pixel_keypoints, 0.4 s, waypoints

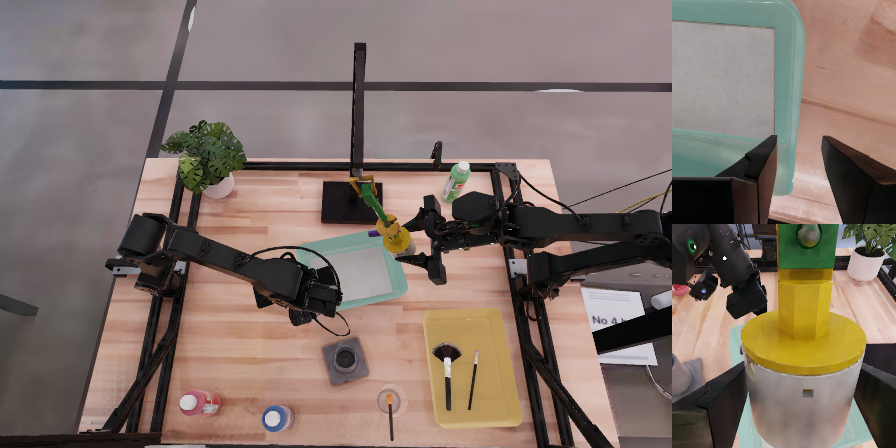R 137 44 858, -87 18 46, 4 -90 43, 58. L -86 141 970, 6 6 100, -97 25 4, 27. Camera 1025, -1 -43 -90

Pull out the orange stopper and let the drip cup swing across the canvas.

R625515493569552499568509493 L456595500454593500475585500
